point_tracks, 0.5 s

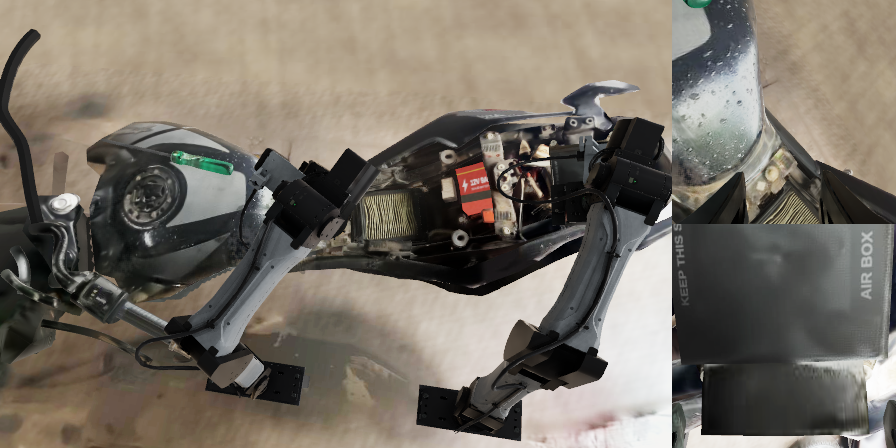R 451 -28 824, 37 10 92, 93 -4 -37, 96. L -65 -74 836, -29 -37 88, 56 -82 -16, 38. Camera 1821, -8 -32 -95
0: (605.1, 197.5, 0.713)
1: (558.0, 209.8, 0.845)
2: (633.4, 206.4, 0.802)
10: (316.1, 204.3, 0.729)
11: (307.9, 168.4, 0.831)
12: (290.2, 195.5, 0.840)

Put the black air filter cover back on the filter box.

0: (604.4, 196.9, 0.740)
1: (555.4, 213.7, 0.870)
2: (627.8, 210.2, 0.833)
10: (272.8, 186.7, 0.745)
11: (257.0, 153.6, 0.842)
12: (243.1, 190.4, 0.850)
